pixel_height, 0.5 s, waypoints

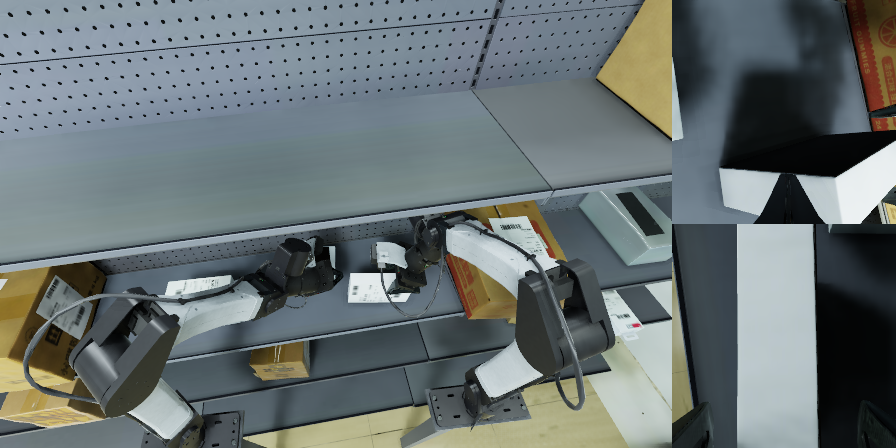R 118 708 386, -50 87 1, 1 0 100, 68. L -12 706 396, 68 59 44, 70 -70 -13, 0. Camera 807, -2 78 62, 100 2 0

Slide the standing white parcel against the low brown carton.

R390279098500500499460 L337275106500500500500
